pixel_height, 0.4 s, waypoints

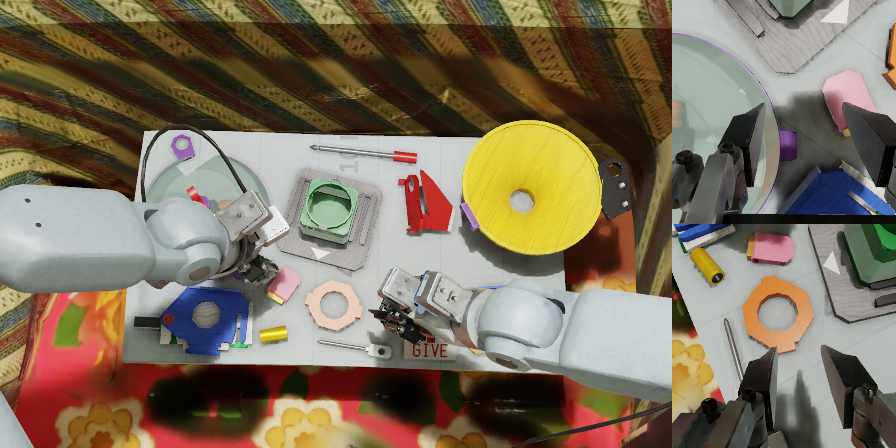R 61 1221 221, -51 83 24, 43 0 90, 30. L -106 1248 299, 25 95 18, 56 1 -83, 50. Camera 1316, 0 96 27, 100 0 0

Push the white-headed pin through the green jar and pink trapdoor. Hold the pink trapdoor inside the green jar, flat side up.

R398352044501467501499 L281285051499454500499
